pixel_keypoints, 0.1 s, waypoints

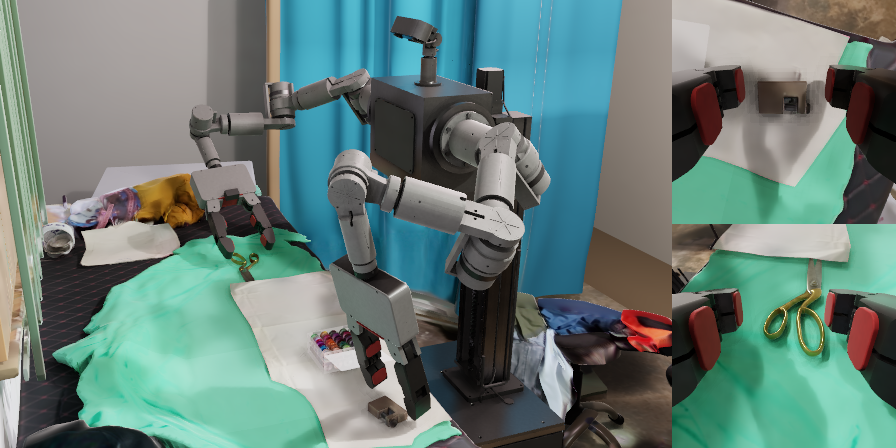R -250 67 2155, 40 80 -45, -87 19 -45, 106. L 116 325 1437, 22 84 49, 54 31 -78, 106. Camera 849, 0 -94 -34

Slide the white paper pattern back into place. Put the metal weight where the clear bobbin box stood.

R400486500434528500394541500 L549683499581777499542730499
